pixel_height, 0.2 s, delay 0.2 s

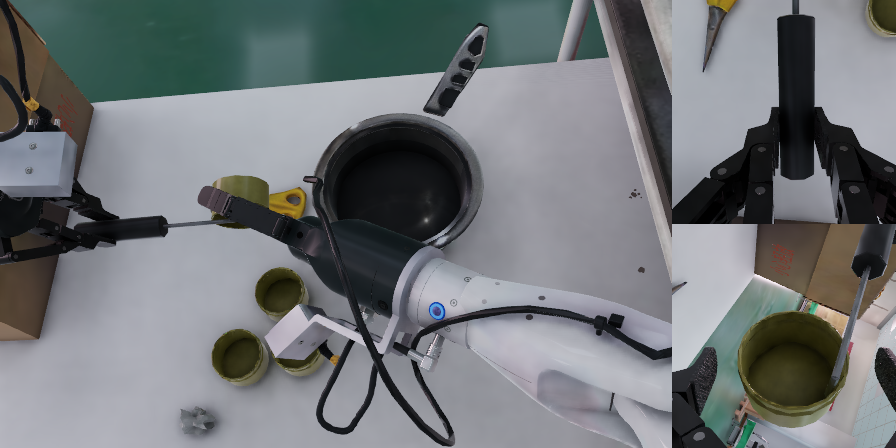R -196 524 304, -81 25 53, -39 -91 -16, 98. L -328 502 273, 28 95 15, 0 16 -99, 22. Camera 701, -14 88 46, 99 15 0

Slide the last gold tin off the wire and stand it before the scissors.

R237205176500500500499 L104230198500500500489
